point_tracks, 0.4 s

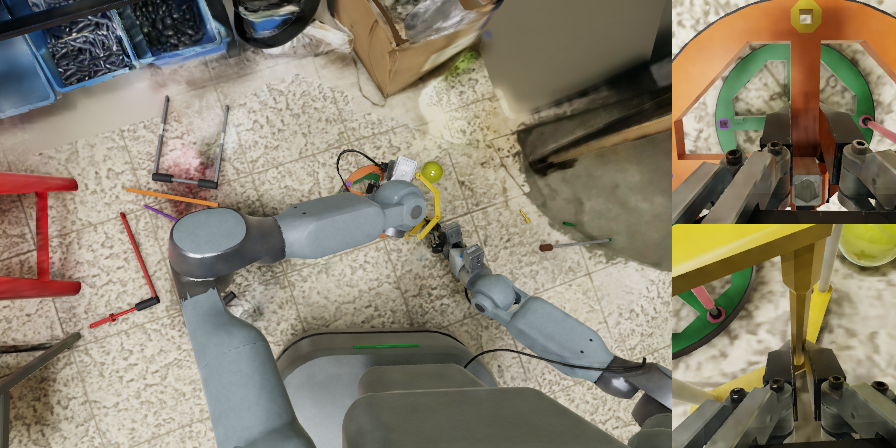R 265 -13 1089, -35 -61 71, 91 -41 10, 8. L 117 -93 991, -1 -20 98, 95 30 7, 16. Camera 1105, 9 -5 -100
0: (450.2, 246.6, 1.005)
1: (422.5, 221.6, 1.088)
2: (431.0, 217.7, 1.091)
10: (386.5, 194.4, 0.873)
11: (386.6, 191.2, 0.992)
12: (373.8, 187.0, 0.990)

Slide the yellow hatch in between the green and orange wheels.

0: (450.2, 246.6, 1.005)
1: (423.7, 221.0, 1.088)
2: (429.8, 218.2, 1.090)
10: (387.8, 195.2, 0.872)
11: (387.6, 193.3, 0.991)
12: (381.5, 188.9, 0.990)
